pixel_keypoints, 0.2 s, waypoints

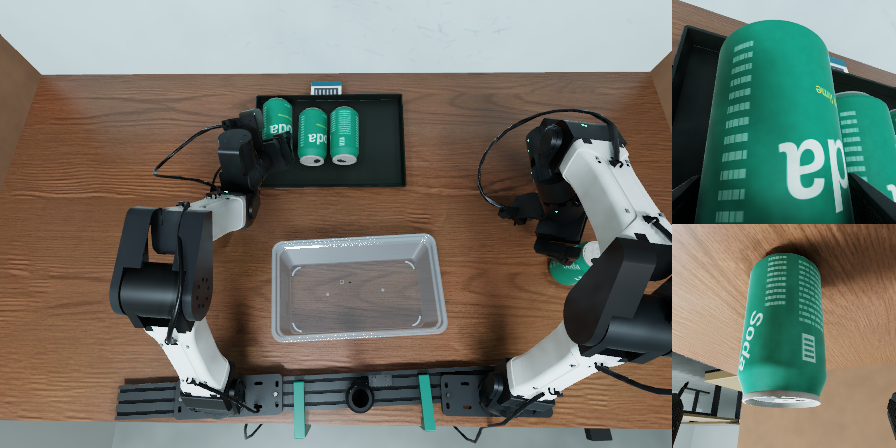R 433 25 699, 55 56 62, 46 -82 33, 100. L -134 -188 844, 24 -66 71, 91 -10 -40, 66. Camera 808, -2 -35 -94

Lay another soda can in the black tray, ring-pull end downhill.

R727467486729568489748481488 L419419501456369502427379499
